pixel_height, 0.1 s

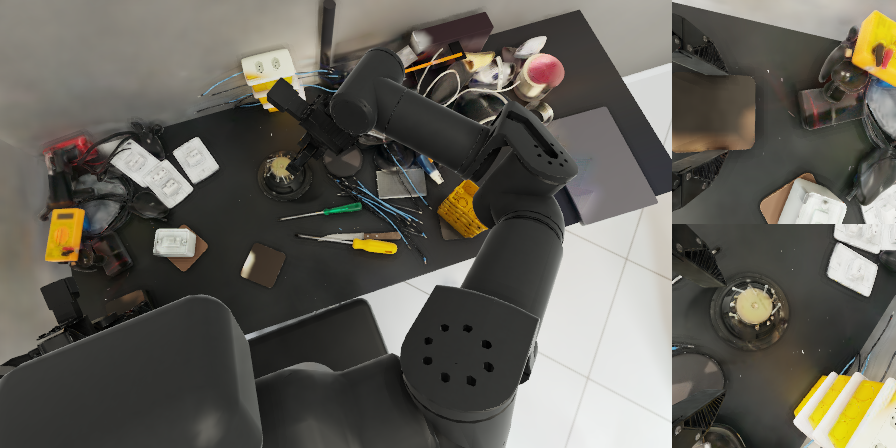R -70 777 386, -31 93 21, 56 0 83, 108. L -480 846 6, -14 94 31, 91 0 40, 87. Camera 887, 0 97 25, 100 0 0

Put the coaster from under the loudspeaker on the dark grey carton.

R306149110 L129312040500500500489
